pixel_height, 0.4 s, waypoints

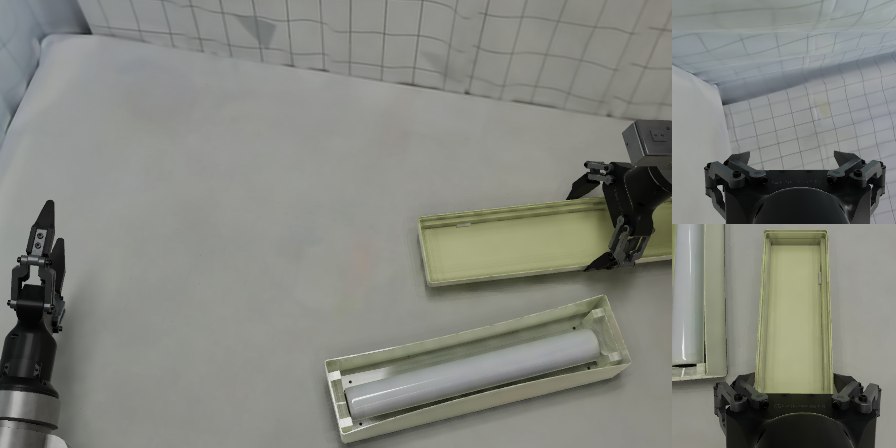R 298 958 397, -34 94 -5, -14 1 99, 90. L -291 793 346, 4 0 100, 20 -98 -1, 101. Camera 990, 0 92 40, 100 0 0

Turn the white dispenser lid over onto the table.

R575240021500500500459 L055221197500500500501
